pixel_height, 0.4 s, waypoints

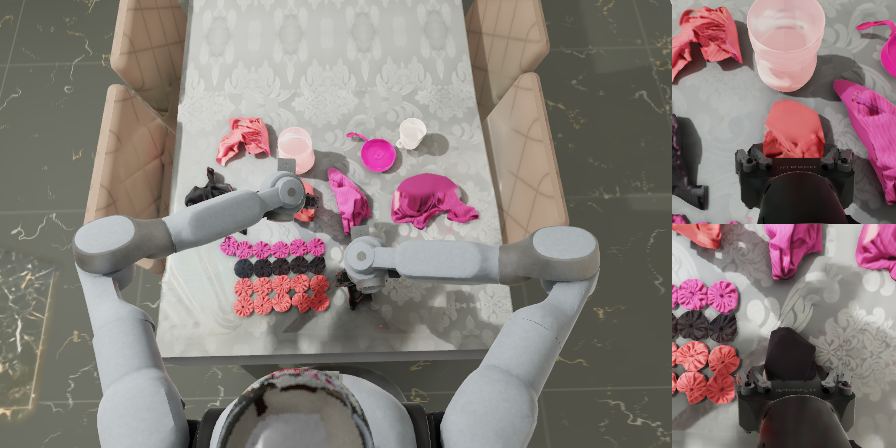R 45 1222 287, 0 100 8, 100 -1 9, 80. L -124 1221 508, 2 94 33, 100 0 -5, 83. Camera 1236, -1 94 34, 100 1 0

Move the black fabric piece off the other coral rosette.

R360282015500500500490 L297203015500500500496
